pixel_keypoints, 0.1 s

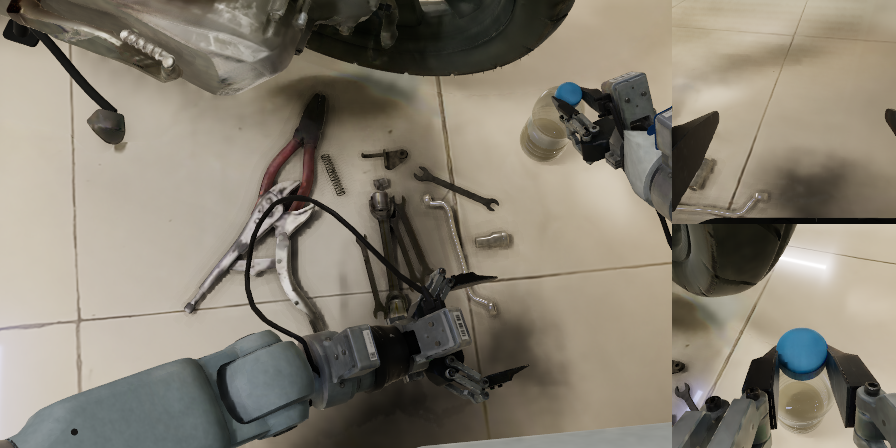R 276 -151 1123, -34 -51 79, 90 -41 12, 29. L 194 107 1038, 89 -17 42, 30 92 -27, 100. Camera 1202, 0 -28 -96

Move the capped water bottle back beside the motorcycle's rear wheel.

R787368506723308507736299504 L582681500695726499655566501
